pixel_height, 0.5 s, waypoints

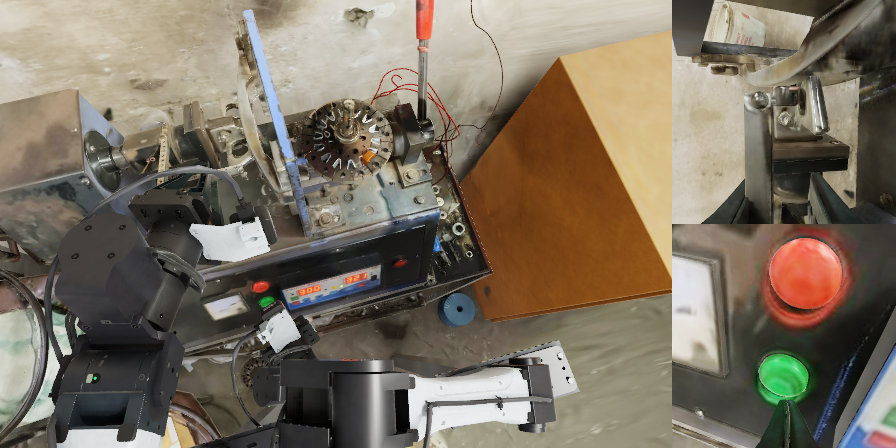R -122 835 63, -48 52 71, 82 -1 57, 0. L -156 455 192, 12 38 92, 12 91 -40, 27. Camera 1015, 0 96 29, 100 0 0

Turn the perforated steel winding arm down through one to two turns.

R274315180500500500500 L225212471497502500503
